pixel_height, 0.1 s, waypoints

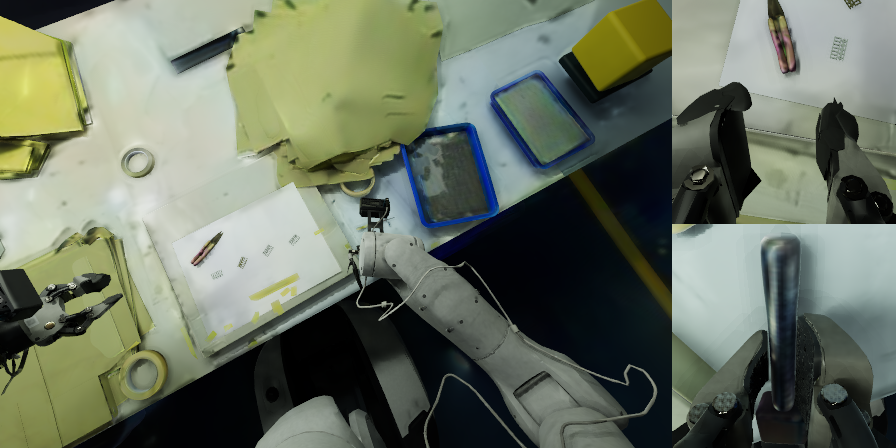R 97 700 61, 1 99 14, 100 -1 -6, 13. L -428 519 -29, 62 58 52, 65 0 -76, 31. Camera 713, 0 98 18, 100 0 0

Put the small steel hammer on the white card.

R374249042500499500487 L110289194500500500501
